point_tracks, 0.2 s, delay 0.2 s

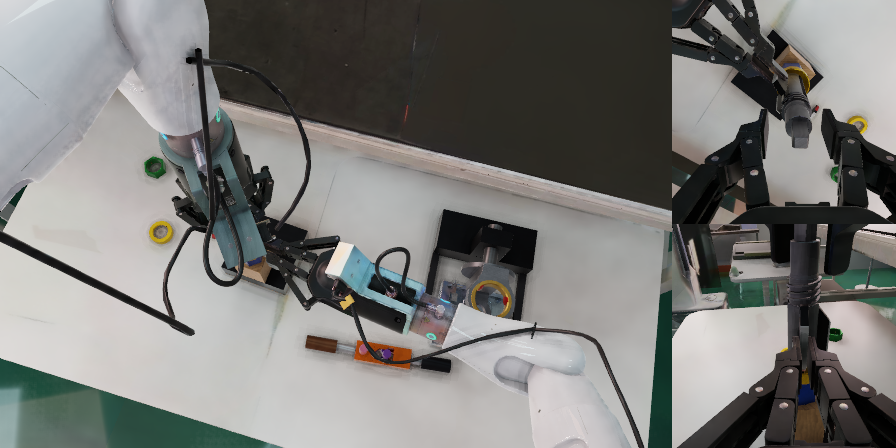R -107 36 791, -90 -35 25, 42 -85 32, 6. L -134 -2 733, 0 36 93, -93 35 -13, 44. Camera 931, 0 -35 -94
0: (336.9, 278.8, 0.761)
1: (259.2, 256.0, 0.787)
2: (267.2, 240.8, 0.795)
10: (220.4, 185.7, 0.621)
11: (215.9, 231.0, 0.729)
12: (260.3, 214.8, 0.738)

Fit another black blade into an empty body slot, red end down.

0: (336.5, 277.9, 0.763)
1: (259.8, 254.1, 0.790)
2: (266.0, 242.4, 0.797)
10: (220.3, 185.8, 0.621)
11: (215.4, 231.2, 0.729)
12: (260.7, 214.7, 0.738)
